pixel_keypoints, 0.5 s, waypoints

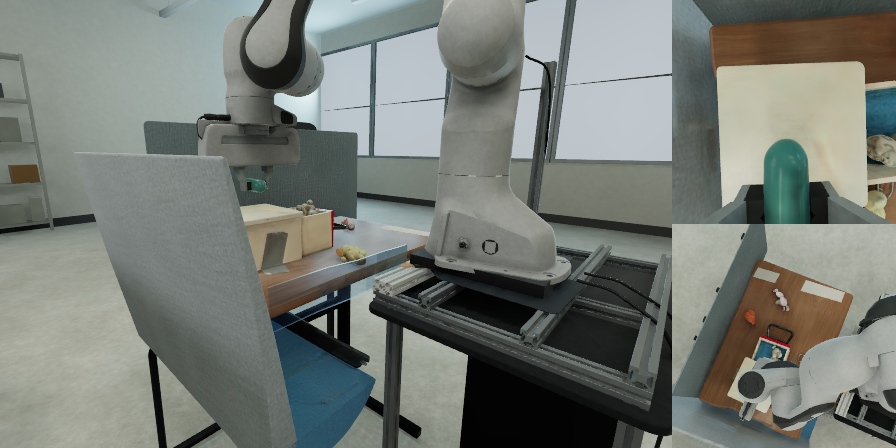R -159 -77 671, 0 98 21, 73 -15 67, 24. Camera 229, 0 -98 -22

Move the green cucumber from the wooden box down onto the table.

R442319520438414524454412518
